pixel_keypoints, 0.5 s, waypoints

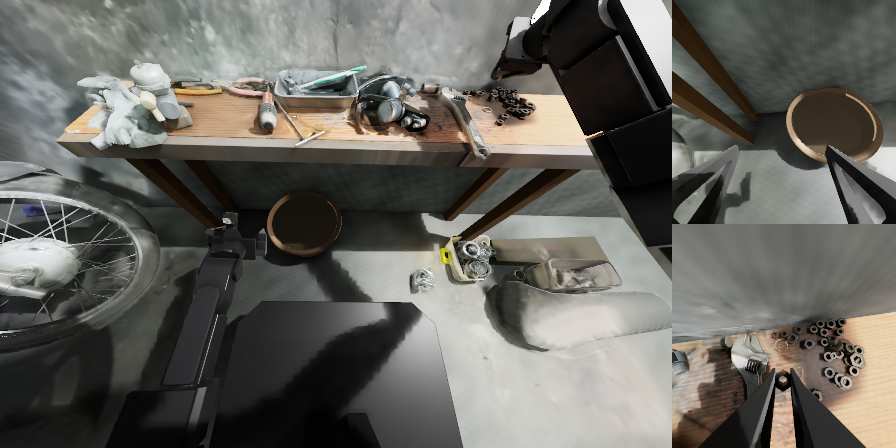R 369 -341 423, 8 -15 99, 99 15 -5, 16. L -271 21 558, -11 -49 86, 98 9 18, 99. Base. Camera 267, 3 -50 -87

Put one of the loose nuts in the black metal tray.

R620160414578251438588252443 L395549500429513499390508502 B500500500
